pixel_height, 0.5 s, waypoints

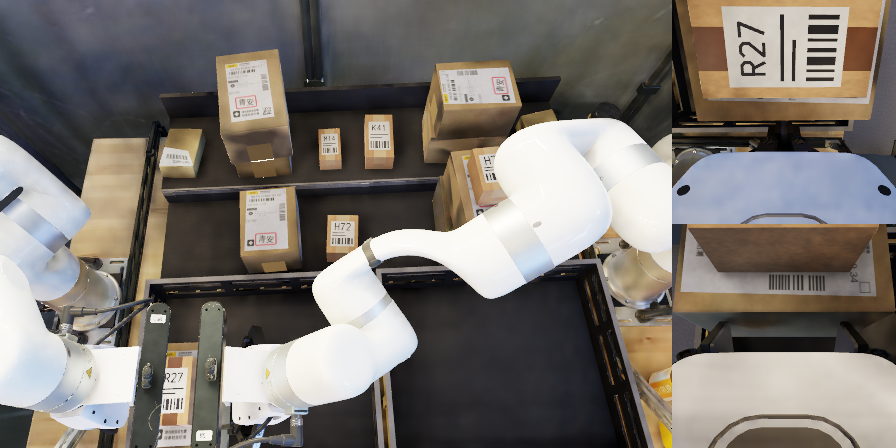R -167 783 98, -58 82 -2, -4 0 100, 82. L -301 768 93, 11 99 0, 4 0 -100, 0. Camera 988, -1 90 43, 100 2 0

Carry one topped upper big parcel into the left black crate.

R226415183500500501499 L136419197500499499500
